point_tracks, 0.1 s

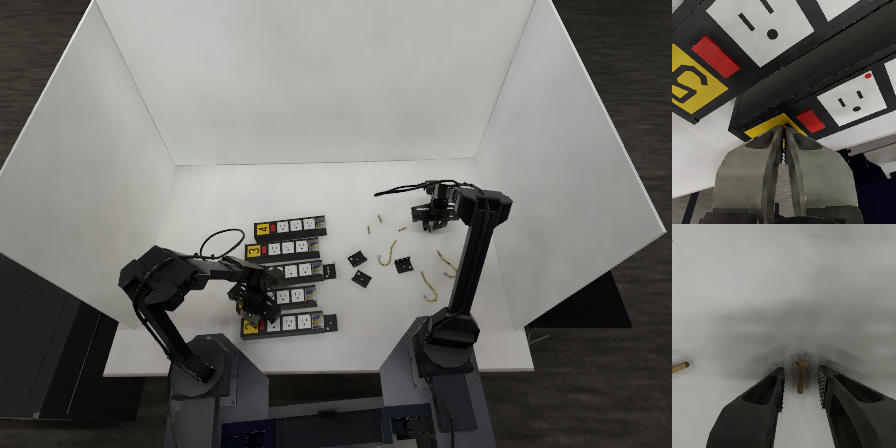R 314 13 1202, 2 50 87, 100 -4 0, 21. L -231 277 1015, -16 73 66, 86 43 -27, 0. Camera 1071, -2 -49 -87
0: (438.4, 208.5, 1.098)
1: (424.0, 228.0, 1.202)
2: (436.3, 227.6, 1.202)
10: (254.4, 296.7, 0.935)
11: (257.0, 324.0, 1.012)
12: (251.3, 320.4, 1.018)

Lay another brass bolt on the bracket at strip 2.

0: (437.9, 209.3, 1.101)
1: (426.9, 228.9, 1.204)
2: (432.9, 228.7, 1.204)
10: (253.5, 298.2, 0.936)
11: (255.8, 325.8, 1.012)
12: (250.2, 322.3, 1.017)
